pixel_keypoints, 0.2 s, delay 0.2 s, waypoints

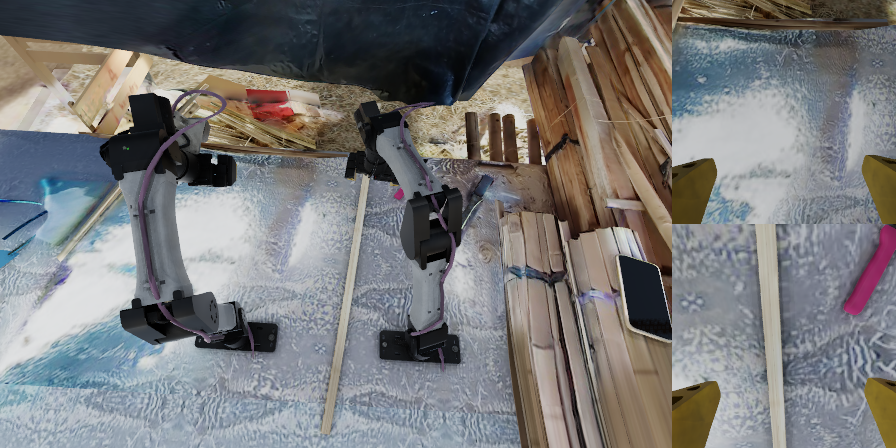R 102 -123 952, 3 32 95, 99 14 -8, 94. L -279 -110 738, 4 -4 100, 100 4 -4, 93. Camera 918, 2 -46 -89

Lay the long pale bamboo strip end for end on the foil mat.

R540400496515428496559438498 L342411499397423499342422499
